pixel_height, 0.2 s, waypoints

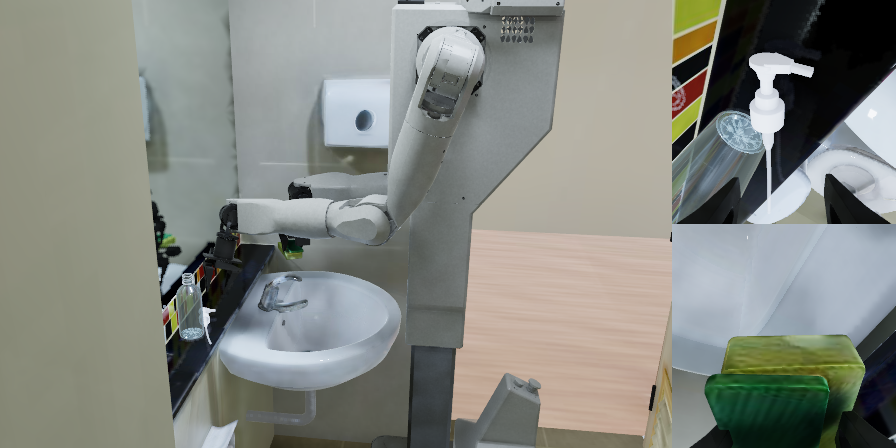R -146 832 2043, -15 97 18, -93 -8 -35, 47. L -333 816 1705, -21 93 -30, 91 30 28, 46. Base. Camera 911, 0 34 94, 100 0 0

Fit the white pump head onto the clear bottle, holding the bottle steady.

R291246088500500500496 L215291089499501499502 B500500500
